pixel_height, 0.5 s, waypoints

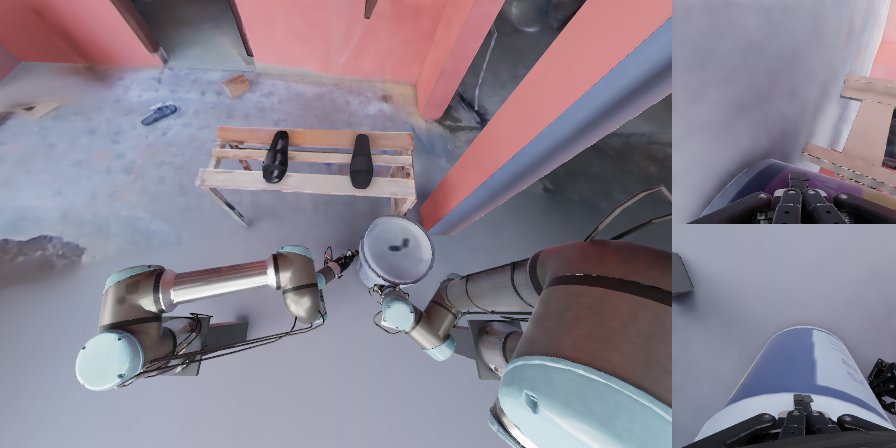R 206 866 82, 17 94 29, -95 8 29, 0. L 109 1129 293, 68 46 57, 17 -86 48, 0. Camera 1178, 0 92 38, 100 1 0

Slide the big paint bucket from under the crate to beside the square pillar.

R393288314500495498499 L358255051500494499501
